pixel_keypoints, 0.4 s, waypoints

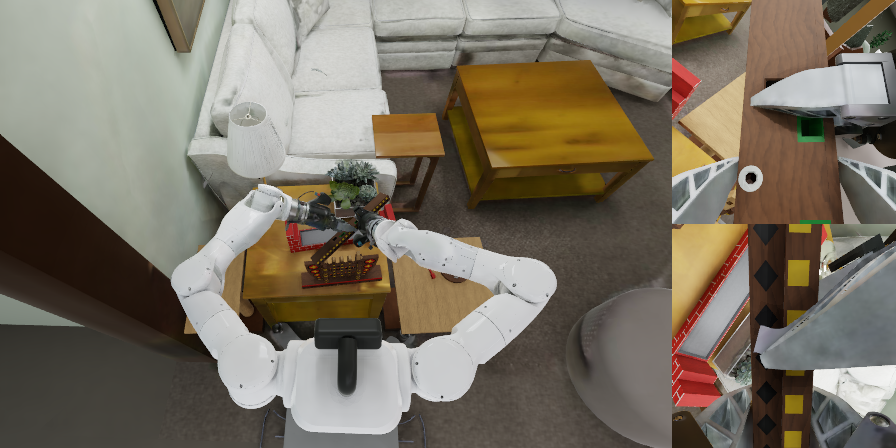R 87 -26 1200, -28 -23 93, -62 -70 -36, 22. L 46 11 1181, 91 26 34, 29 21 -93, 63. Camera 1389, -1 -50 -87

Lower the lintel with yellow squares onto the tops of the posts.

R539501500530496502521480498 L481492501516508517512504485
